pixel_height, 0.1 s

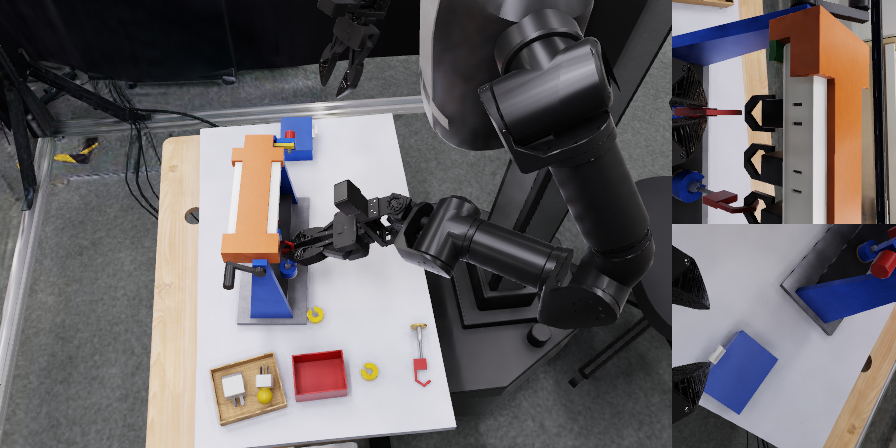R -13 1000 993, -38 86 -33, -65 0 76, 44. L -95 1038 591, -87 49 0, 0 1 100, 7. Camera 1192, 0 85 53, 100 0 0

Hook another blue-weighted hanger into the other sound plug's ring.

R332088192500500500501 L287252154500500500493
